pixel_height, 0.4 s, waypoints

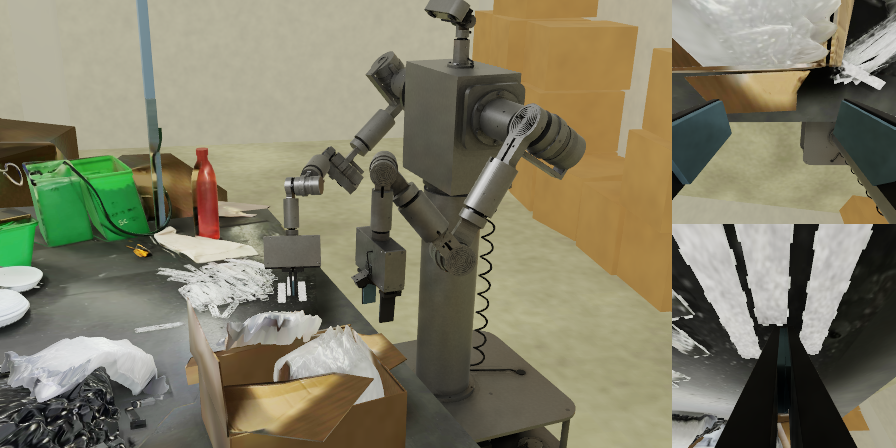R -115 857 1822, 3 94 -34, 100 -1 5, 0. L 85 682 1375, -2 100 -2, -34 1 94, 82. Camera 876, 0 34 94, 100 0 0

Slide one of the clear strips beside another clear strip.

R293269042517499502547 L377306194
